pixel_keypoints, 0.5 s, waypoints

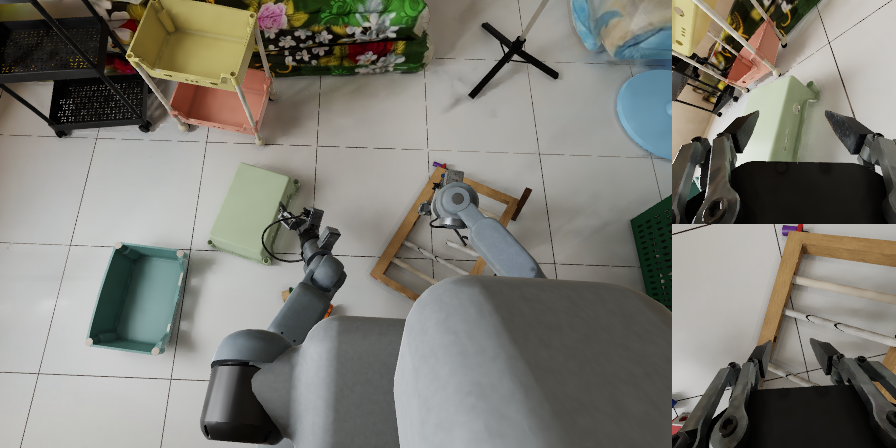R 299 -31 1130, 7 7 100, 98 20 -8, 56. L -136 -57 1138, -39 -63 67, 77 18 61, 88. Camera 1201, 0 -28 -96

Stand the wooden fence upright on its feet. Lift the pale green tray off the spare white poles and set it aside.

R572462560562484550580497533 L475519571458490549443479533
